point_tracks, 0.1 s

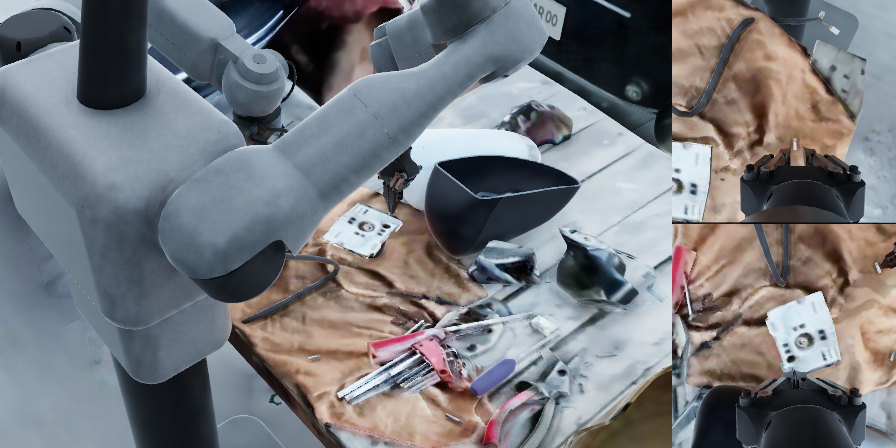R 95 -25 1434, 0 75 67, -63 -52 58, 3. L -124 -7 1475, -1 74 67, -91 -28 31, 19. Camera 1015, 0 -75 -67
0: (395.3, 152.0, 1.354)
1: (396.9, 212.7, 1.427)
2: (387.6, 205.7, 1.441)
10: (260.4, 165.1, 1.394)
11: (254.3, 216.5, 1.481)
12: (274.2, 222.9, 1.469)

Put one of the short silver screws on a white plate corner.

0: (393.7, 154.7, 1.358)
1: (394.3, 214.6, 1.432)
2: (386.4, 208.5, 1.444)
10: (261.2, 167.0, 1.395)
11: (255.3, 218.4, 1.481)
12: (274.8, 224.6, 1.469)
